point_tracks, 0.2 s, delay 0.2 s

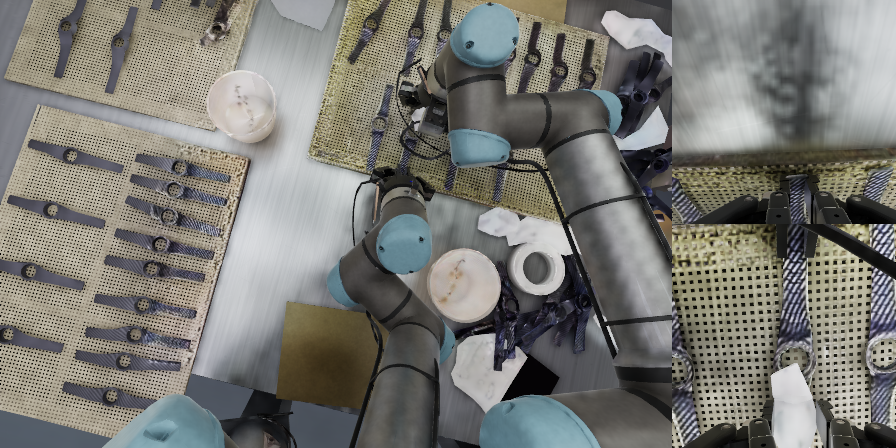R 190 -249 704, 1 -5 100, -95 -32 -1, 38. L 145 -116 702, 16 -49 86, -95 -32 0, 16. Camera 708, 4 -10 -99
0: (439.1, 91.9, 0.584)
1: (434.0, 116.1, 0.704)
2: (409.5, 107.6, 0.704)
10: (402.7, 193.8, 0.600)
11: (394.0, 169.0, 0.702)
12: (409.4, 174.3, 0.702)

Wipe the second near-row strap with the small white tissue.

0: (442.8, 79.7, 0.594)
1: (430.3, 100.0, 0.714)
2: (421.9, 97.1, 0.713)
10: (402.6, 193.9, 0.600)
11: (397.3, 170.3, 0.702)
12: (406.0, 173.2, 0.703)
